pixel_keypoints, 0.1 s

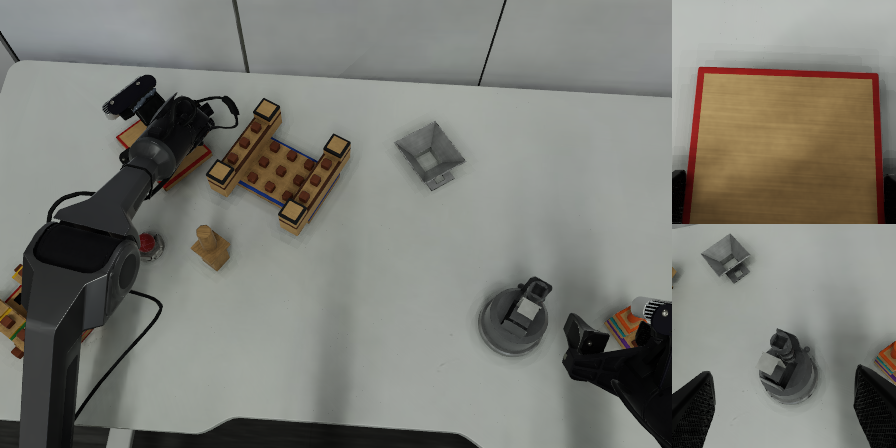R 284 111 691, -7 -39 92, 98 15 14, 73. L -276 -127 1068, -34 1 94, 72 -63 27, 99. Camera 943, 0 -40 -92

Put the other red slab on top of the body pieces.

R833768500728649500814668501 L338367500349361495310405505
